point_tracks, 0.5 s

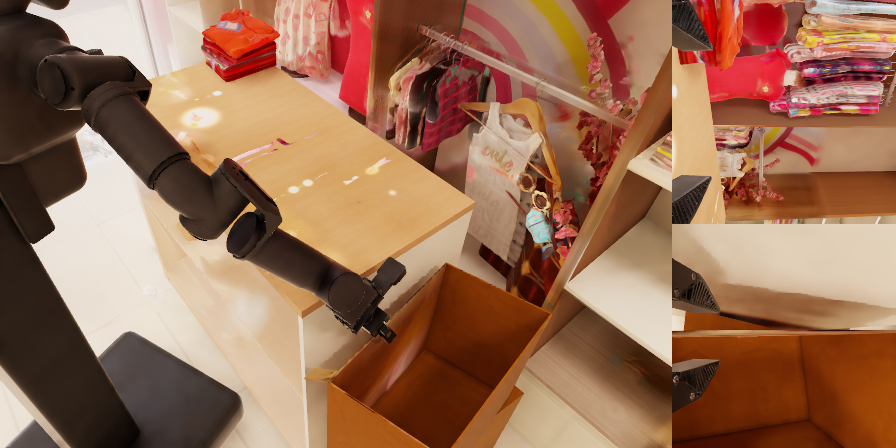R 108 258 1223, 28 43 86, 72 49 -48, 44. L -714 -506 1559, 97 -23 -2, 15 69 -71, 103. Camera 1457, 2 -72 -70
0: (369.4, 317.1, 1.120)
1: (370.6, 323.0, 1.239)
2: (390.7, 338.7, 1.208)
10: (67.0, 69.3, 1.562)
11: (100.8, 69.3, 1.515)
12: (107.8, 51.0, 1.603)

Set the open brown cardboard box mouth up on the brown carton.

0: (365.7, 300.2, 1.058)
1: (366.0, 308.6, 1.177)
2: (387.7, 324.5, 1.146)
10: (67.0, 69.2, 1.561)
11: (100.8, 69.3, 1.516)
12: (107.8, 51.0, 1.602)
